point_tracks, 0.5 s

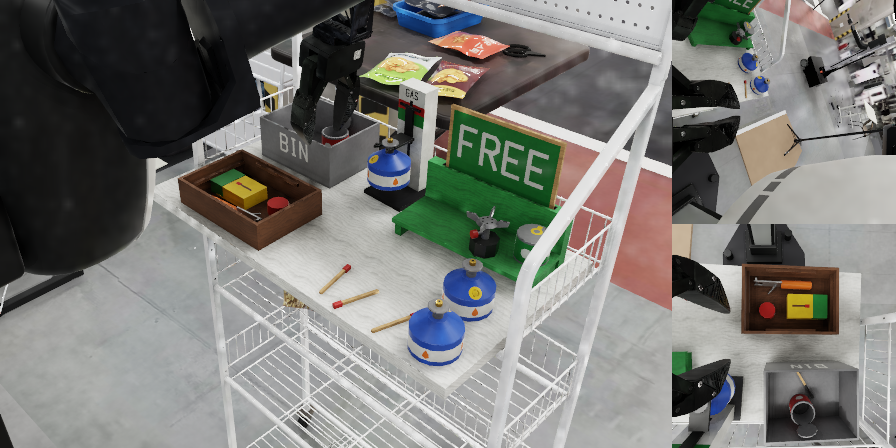R -21 -137 1125, -11 75 65, 68 -42 60, 62. L -174 -163 922, 54 81 -22, -83 48 -29, 13. Camera 720, 0 -82 -57
0: (330.4, 66.7, 1.047)
1: (303.5, 145.0, 1.101)
2: (340.3, 126.7, 1.149)
10: (152.9, 25.0, 0.948)
11: (187.4, 101.4, 0.917)
12: (210.6, 90.2, 0.927)

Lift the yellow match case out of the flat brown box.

0: (296.1, 83.3, 1.065)
1: (269.7, 158.1, 1.122)
2: (307.6, 139.5, 1.170)
10: (152.9, 24.8, 0.948)
11: (187.1, 101.5, 0.917)
12: (211.0, 89.8, 0.927)
